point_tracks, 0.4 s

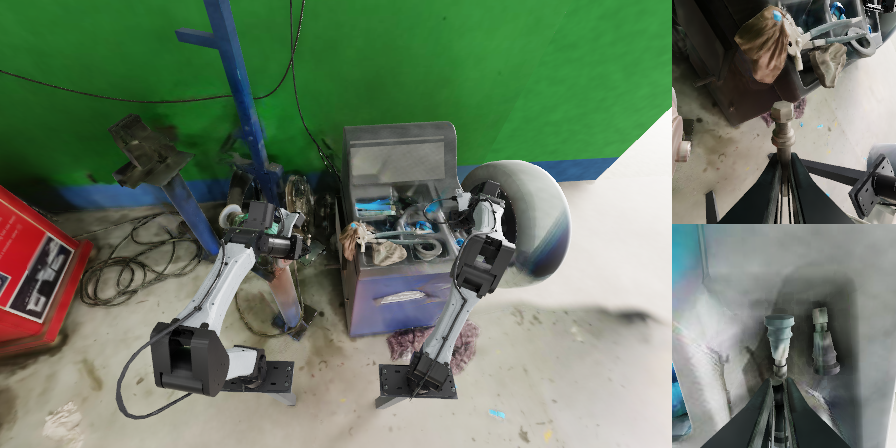R 450 -5 1007, -2 17 99, 100 -8 3, 10. L -88 76 785, 62 17 76, 77 2 -63, 8. Camera 1676, 0 -62 -79
0: (471.3, 216.5, 0.888)
1: (451.0, 223.1, 1.006)
2: (458.8, 222.5, 1.007)
10: (273.5, 245.2, 0.694)
11: (309.4, 250.0, 0.776)
12: (302.9, 249.2, 0.794)

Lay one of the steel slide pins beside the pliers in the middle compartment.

0: (472.4, 218.0, 0.888)
1: (451.1, 224.7, 1.006)
2: (462.4, 223.8, 1.006)
10: (291.6, 234.2, 0.719)
11: (325.5, 241.3, 0.797)
12: (320.6, 239.8, 0.813)
